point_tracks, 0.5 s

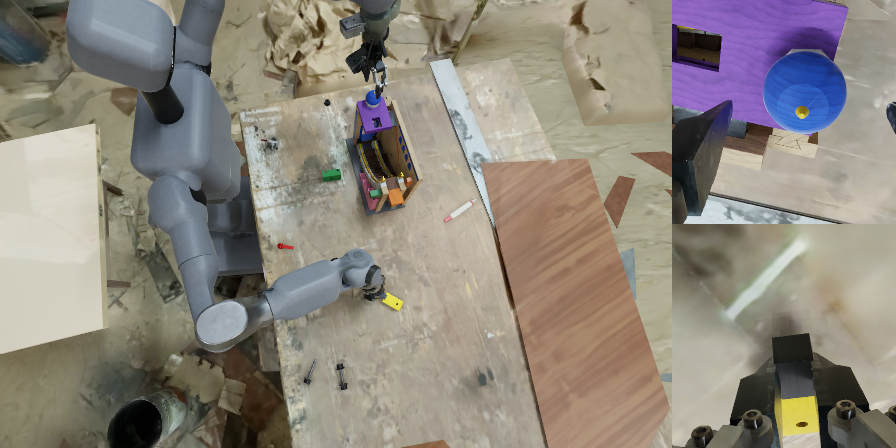R 158 248 1037, 34 44 83, 49 -84 25, 18. L 113 -423 927, 7 35 93, -39 -85 35, 76. Camera 1088, 1 -26 -96
0: (372.9, 285.6, 0.938)
1: (378.6, 299.7, 1.032)
2: (383.5, 290.1, 1.042)
10: (374.1, 54.7, 0.815)
11: (365.6, 78.1, 0.943)
12: (379.1, 99.5, 0.910)

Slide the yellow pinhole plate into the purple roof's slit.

0: (364.4, 268.1, 0.910)
1: (372.5, 280.7, 1.009)
2: (374.5, 275.2, 1.015)
10: (353.5, 56.7, 0.845)
11: (354.4, 85.1, 0.972)
12: (366.1, 101.7, 0.918)
